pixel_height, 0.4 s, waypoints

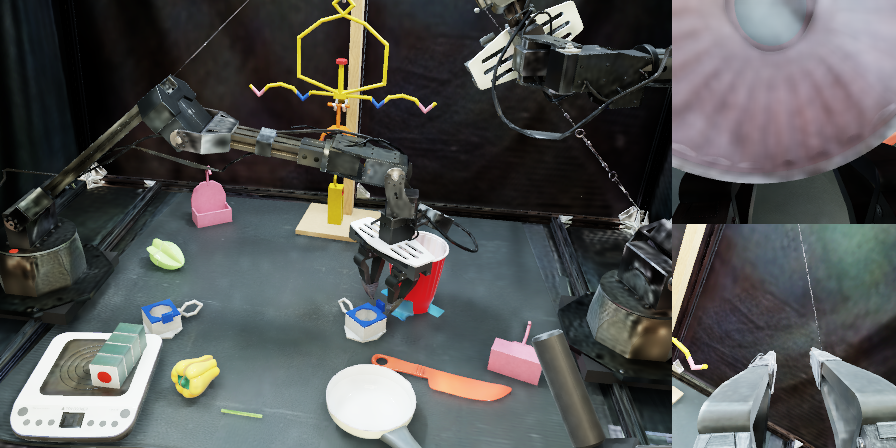R 241 181 924, -12 1 99, 84 -53 10, 25. L 92 571 813, 0 100 0, 61 0 -80, 37. Camera 618, 2 47 88, 100 -4 0

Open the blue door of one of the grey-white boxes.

R500035436500500500501 L381303042500500501499
